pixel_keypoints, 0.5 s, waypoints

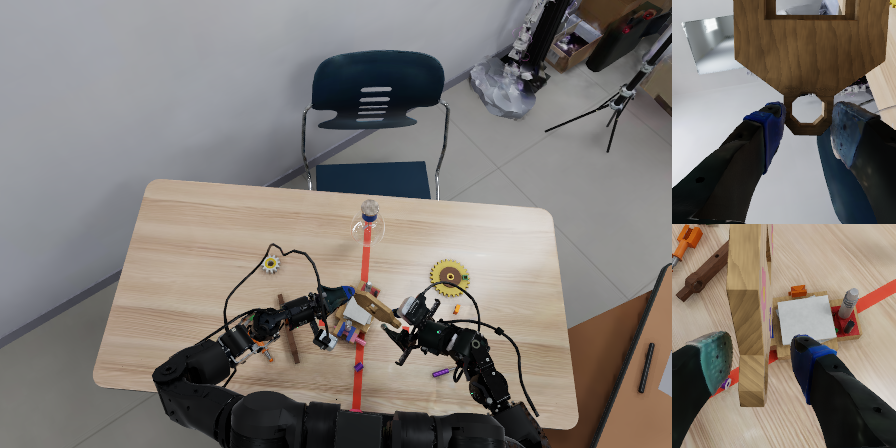R 116 211 1065, -70 -14 70, 57 -69 44, 31. L 31 151 1060, 89 -30 33, -20 40 89, 26. Camera 1249, 1 -44 -90

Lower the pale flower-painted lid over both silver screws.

R593665508545646513550635500 L464631500513604489516601511
